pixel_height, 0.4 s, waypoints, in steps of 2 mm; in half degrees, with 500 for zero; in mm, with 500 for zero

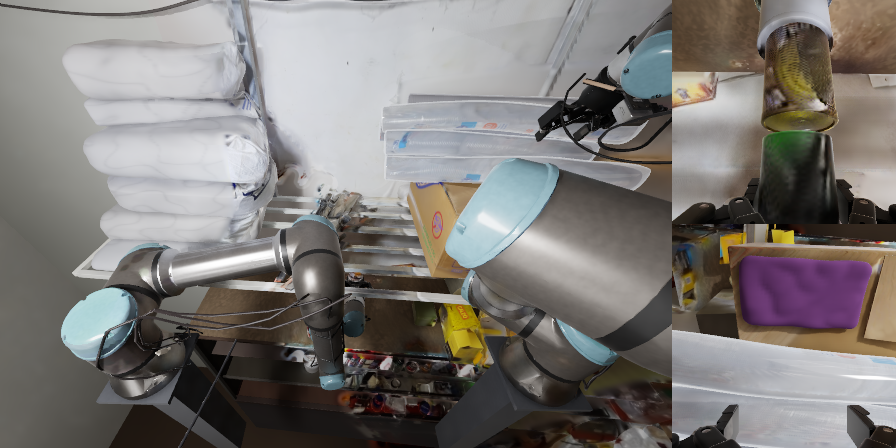R 537 254 620, 2 88 48, -100 1 2, 87. L 76 910 702, 8 41 91, -100 0 9, 62. Camera 1236, -1 65 76, 100 1 0

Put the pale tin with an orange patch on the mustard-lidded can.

R556138491500500500501 L355280162500499501459
